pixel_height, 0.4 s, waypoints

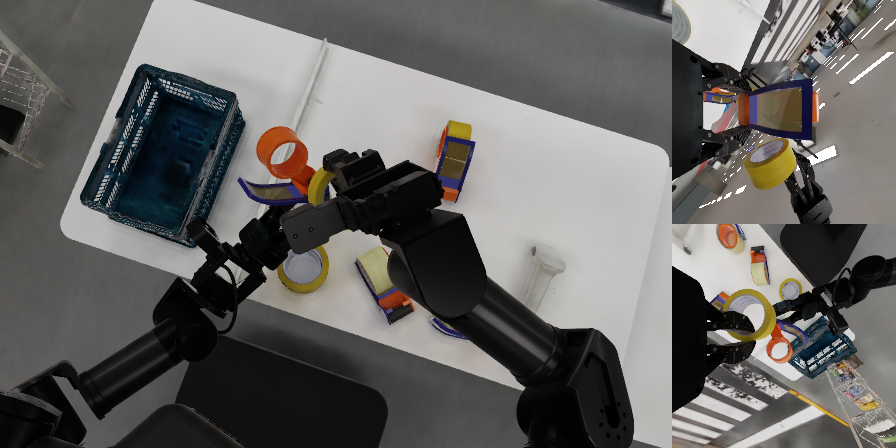R 12 902 250, -27 88 39, -37 -47 80, 14. L -19 1050 258, 71 -21 67, 42 -64 -65, 60. Camera 1293, 1 98 19, 100 -1 0

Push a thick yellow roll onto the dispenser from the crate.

R344162418521505509486 L329206238503496489459
